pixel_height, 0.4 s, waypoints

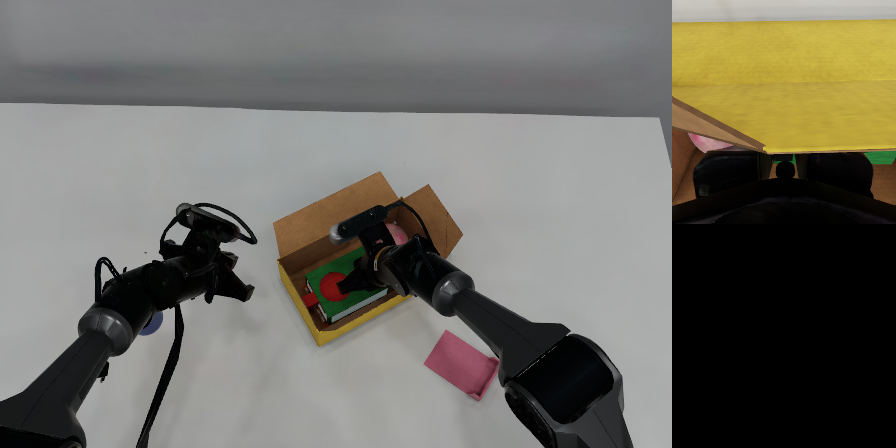R 65 973 359, -18 93 33, -88 0 -47, 15. L -150 881 334, 30 82 49, -87 2 50, 0. Camera 1065, 1 91 41, 100 -1 0

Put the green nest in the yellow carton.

R369268090500500500512 L229261184
